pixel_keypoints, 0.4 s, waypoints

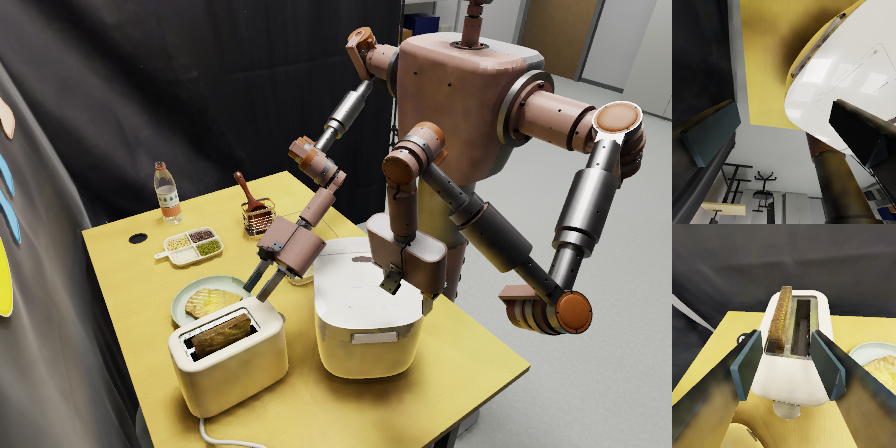R -164 137 895, -57 79 -21, -69 -32 65, 41. L 134 133 801, 15 72 67, -69 -41 60, 78. Camera 847, 0 -83 -56

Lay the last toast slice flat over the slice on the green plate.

R457531496431610498415594493 L568540503551587502592627503
